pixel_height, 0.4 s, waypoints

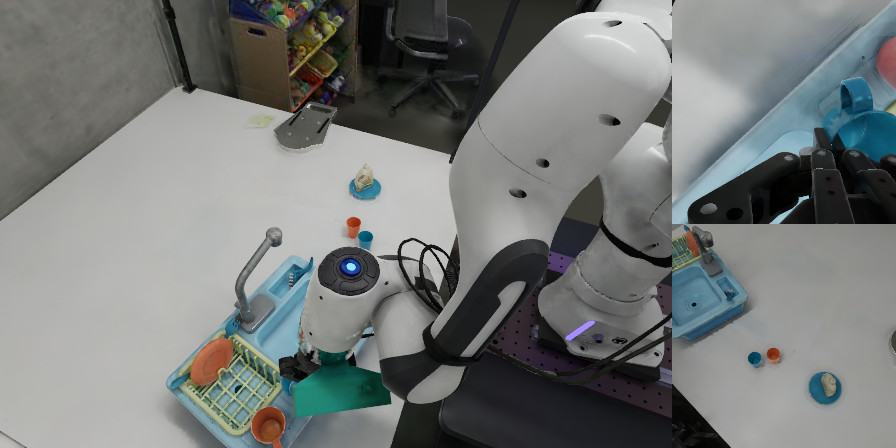R -41 722 248, -16 99 -3, -97 -17 -17, 5. Camera 884, 0 76 65, 100 0 0

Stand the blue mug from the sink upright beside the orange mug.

R311388142500496500495
